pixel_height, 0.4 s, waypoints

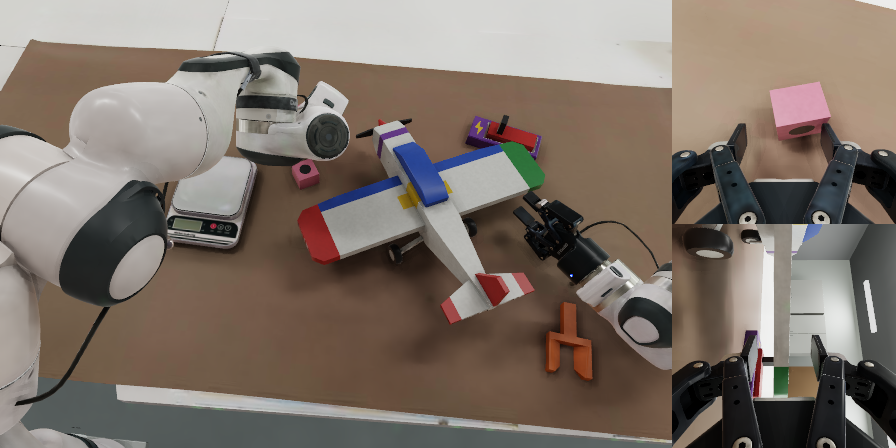R 366 772 481, -58 0 82, 0 -100 0, 50. L -75 831 716, -21 71 67, 96 2 29, 69. Camera 856, 2 87 49, 100 -2 0

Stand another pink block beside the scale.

R525205084500500500499 L298123020501501499495
